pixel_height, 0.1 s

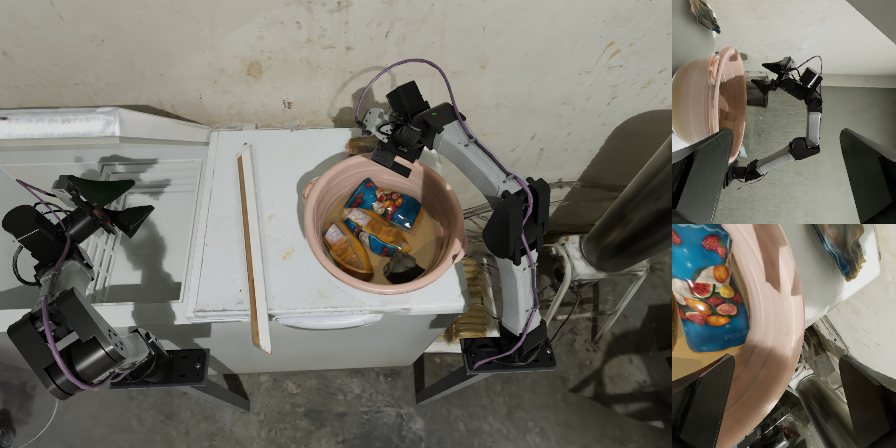R 186 811 652, -16 86 48, 41 -39 83, 86. L -405 714 455, 61 1 79, -2 -100 3, 87. Camera 1338, 1 88 48, 100 -1 0

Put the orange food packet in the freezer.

R403162552491515508501 L149199620502510501500
